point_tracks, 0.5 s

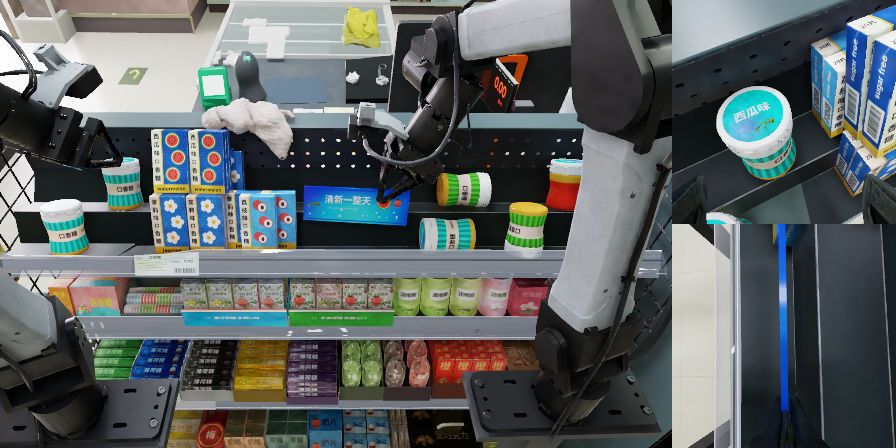R 71 -44 692, -50 74 45, 0 -52 86, 2. L -341 -99 661, 30 22 93, 91 23 -35, 77. Camera 551, 1 -71 -70
0: (432.7, 125.3, 0.638)
1: (384.9, 197.3, 0.683)
2: (383.6, 190.3, 0.702)
10: (11.7, 115.7, 0.550)
11: (118.0, 159.4, 0.644)
12: (67.6, 147.0, 0.678)

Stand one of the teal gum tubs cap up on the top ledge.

0: (432.7, 125.3, 0.638)
1: (384.9, 196.9, 0.684)
2: (383.7, 190.6, 0.701)
10: (12.7, 126.5, 0.569)
11: (115.3, 167.4, 0.664)
12: (62.7, 160.1, 0.695)
